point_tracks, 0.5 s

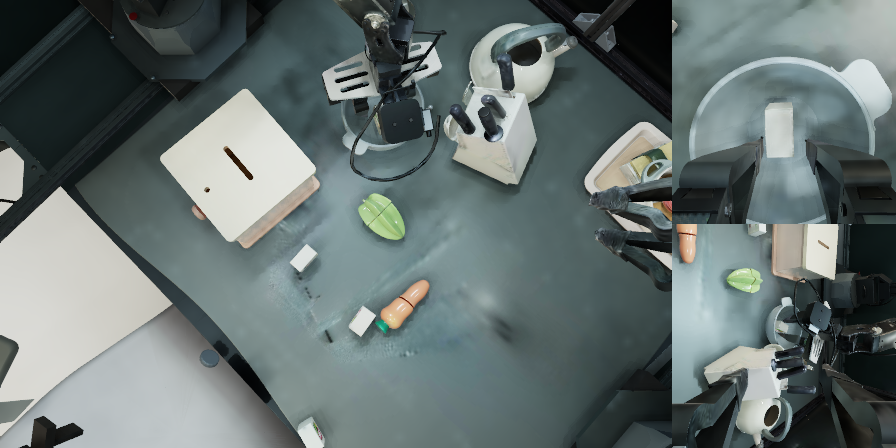R 256 -4 451, -64 -34 69, -46 -56 -69, 55. L 64 -175 711, 6 29 95, -96 28 -2, 35. Camera 713, 0 -13 -99
0: (764.3, 270.4, 0.368)
1: (607.3, 240.2, 0.477)
2: (602.4, 195.9, 0.425)
10: (380.8, 57.5, 0.596)
11: (361.1, 112.7, 0.710)
12: (396.1, 102.7, 0.711)

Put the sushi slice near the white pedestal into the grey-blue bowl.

0: (749.4, 274.9, 0.377)
1: (598.0, 249.6, 0.486)
2: (589.8, 206.0, 0.435)
10: (382.8, 44.7, 0.553)
11: (355.4, 106.7, 0.667)
12: (403.9, 93.2, 0.669)
